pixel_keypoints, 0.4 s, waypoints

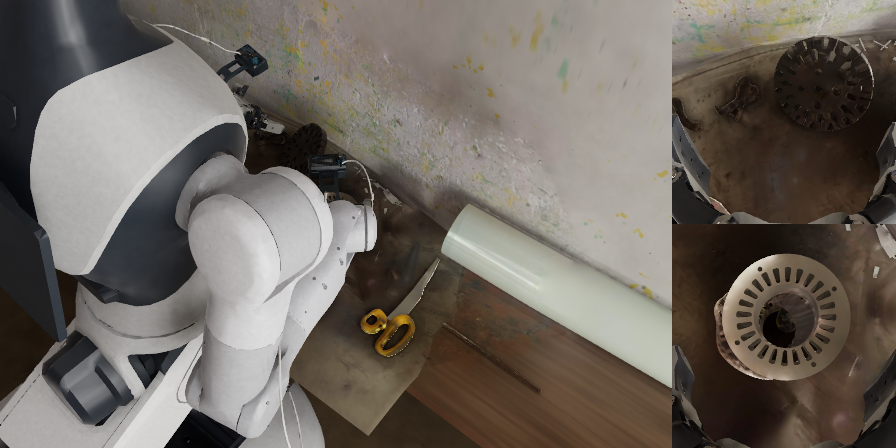R -2 -19 1354, -5 -12 99, 100 -5 4, 126. L -147 -232 1457, 61 -1 79, 64 59 -49, 126. Camera 1114, 0 -66 -75

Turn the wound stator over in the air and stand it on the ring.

R501499534462491531534486531
